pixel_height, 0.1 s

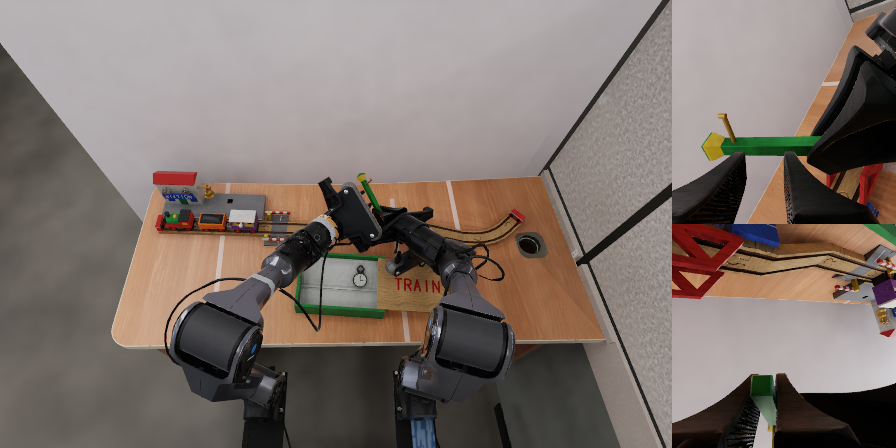R 98 763 473, -55 43 71, -83 -19 -53, 10. L 59 734 486, 55 38 75, 51 55 -66, 24. Camera 921, 0 86 50, 100 0 0

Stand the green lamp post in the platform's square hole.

R379213158500500500490 L362202185499500501501
